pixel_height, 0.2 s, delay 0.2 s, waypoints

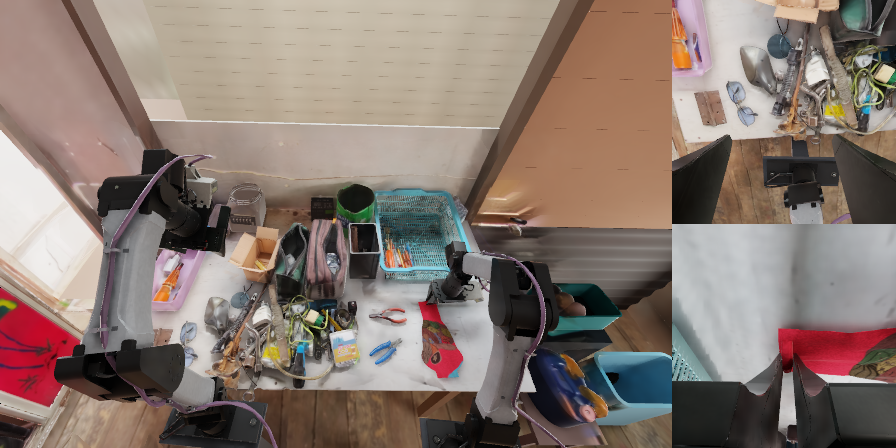R 340 866 461, -1 100 5, 3 5 -100, 8. L -290 518 401, 2 89 46, 100 2 -8, 87. Camera 885, 2 73 68, 100 -3 0

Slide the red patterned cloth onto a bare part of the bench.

R431300029503501499492 L203249367500500500500
